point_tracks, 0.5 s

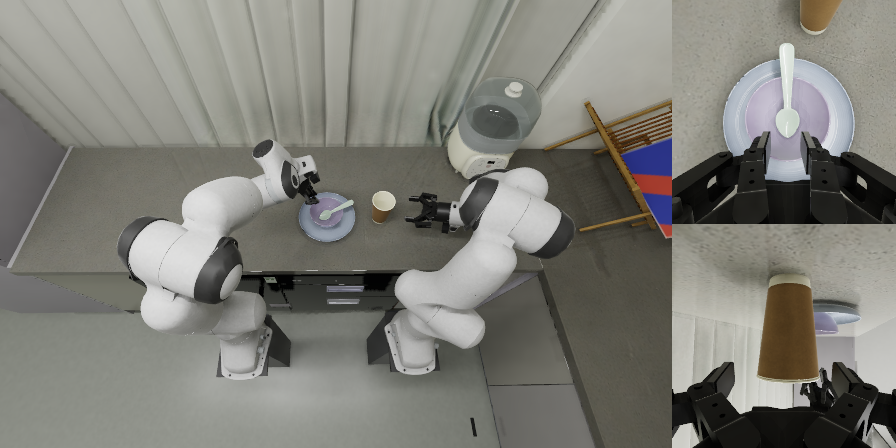R 281 -60 1193, -91 -13 39, -30 85 -44, 85. L -82 -101 1143, 38 34 86, 28 84 -46, 28. Camera 1137, 2 -47 -88
0: (440.6, 212.0, 1.147)
1: (411.0, 197.6, 1.216)
2: (405.6, 219.9, 1.170)
10: (298.5, 182.1, 1.039)
11: (315.7, 202.0, 1.132)
12: (312.5, 191.7, 1.154)

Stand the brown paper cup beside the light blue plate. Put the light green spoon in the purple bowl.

0: (445.5, 210.1, 1.123)
1: (414.6, 196.7, 1.194)
2: (409.9, 219.1, 1.146)
10: (292.1, 182.1, 1.026)
11: (310.5, 202.0, 1.118)
12: (307.6, 191.5, 1.140)
